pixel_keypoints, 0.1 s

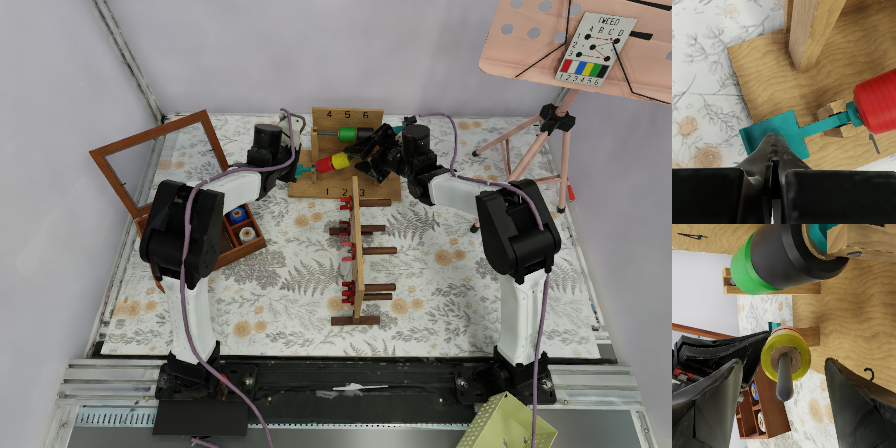R 47 -167 989, -63 -43 65, 46 47 75, 60. L -110 -150 1033, 31 -37 88, 93 33 -18, 0. Camera 896, 1 -50 -87

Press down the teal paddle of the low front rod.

R556422500516379500530411504 L437436504461421505454418505
